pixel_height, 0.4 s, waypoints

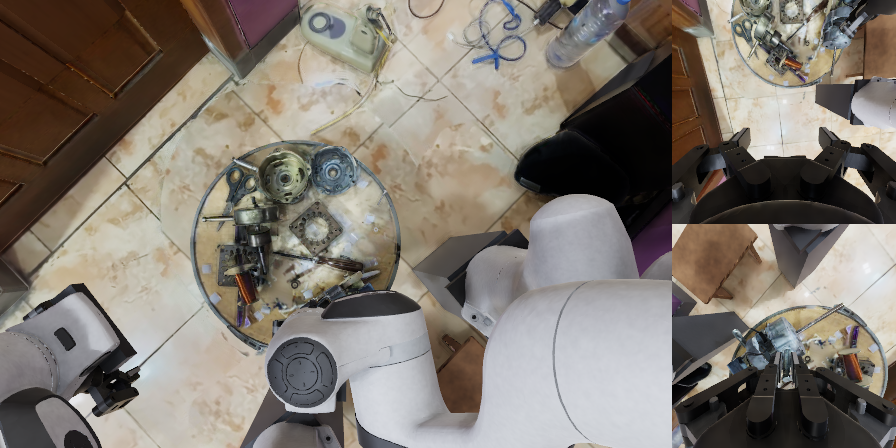R -30 841 -113, 1 100 1, -100 1 2, 12. L -285 661 -116, 3 100 -1, 63 -2 -78, 85. Camera 982, 0 100 5, 100 0 0

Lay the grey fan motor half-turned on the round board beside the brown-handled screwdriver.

R312325137499497501488
